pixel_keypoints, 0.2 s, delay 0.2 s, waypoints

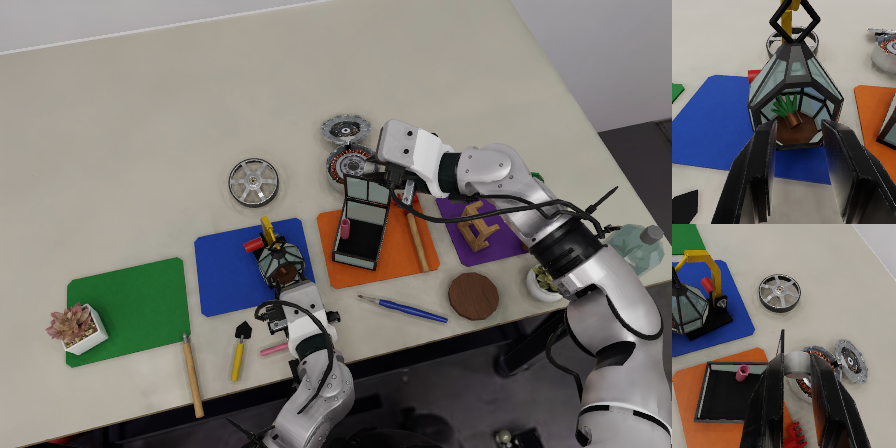R 48 -74 648, -80 -11 59, 23 -96 14, 17. L -66 85 697, -34 -66 67, 93 -31 18, 28. Camera 712, 0 -48 -88

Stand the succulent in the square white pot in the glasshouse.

R619424499533436500538401499 L472721446460601453430618453
